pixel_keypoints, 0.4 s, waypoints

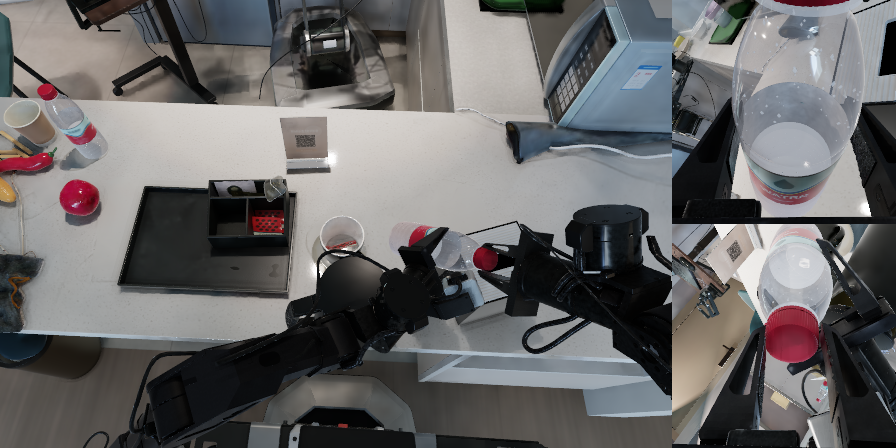R 210 50 585, -43 -17 89, -16 98 11, 32. L 175 39 660, 65 -57 50, 45 82 35, 60. Camera 855, 0 -44 -90

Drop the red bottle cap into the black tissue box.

R731594499649548497655561501 L568614499617553487609523509
